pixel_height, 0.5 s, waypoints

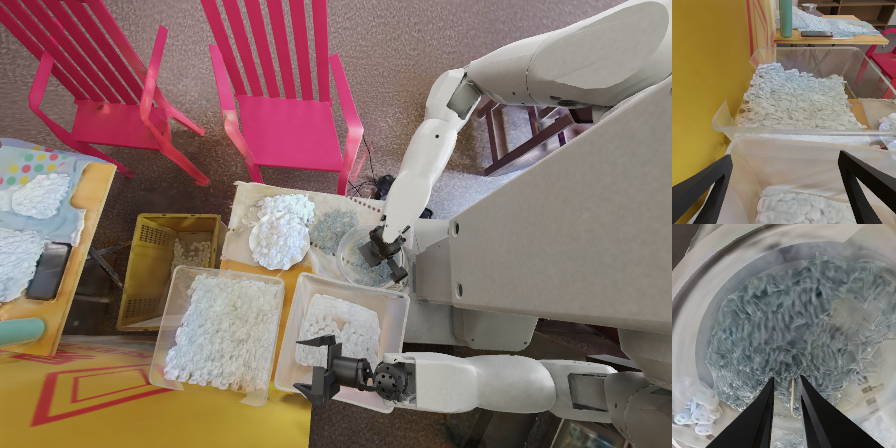R 123 847 121, 2 100 -1, -83 1 -56, 21. L -83 694 -159, -93 36 6, 6 -1 100, 89. Camera 875, 0 97 25, 100 0 0

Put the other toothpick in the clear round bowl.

R375250052500503500509 L300364181
